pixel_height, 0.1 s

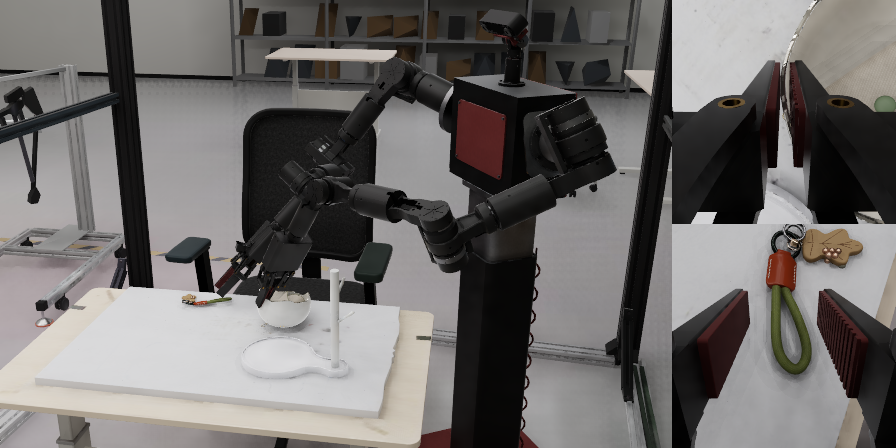R -312 875 1889, -68 71 -19, -25 3 97, 42. L -186 842 1741, -40 88 24, 79 20 57, 5. Camera 920, 0 34 94, 100 0 0

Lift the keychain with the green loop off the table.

R214284058502518501502 L262301078500500500495
